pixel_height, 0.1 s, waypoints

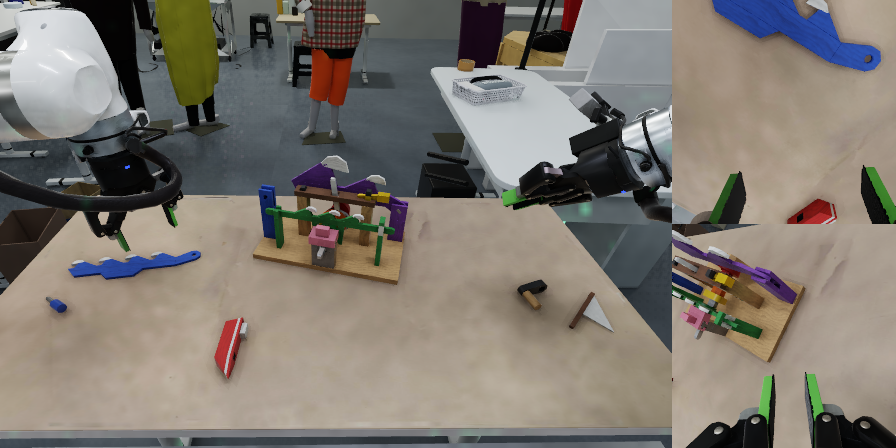R 305 336 515, -54 70 48, 84 46 28, 25. L -315 420 509, 8 100 -2, 67 -4 74, 83. Camera 557, 1 61 80, 100 -2 0

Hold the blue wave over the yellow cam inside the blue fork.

R516200221500501500499 L136237109498457504499
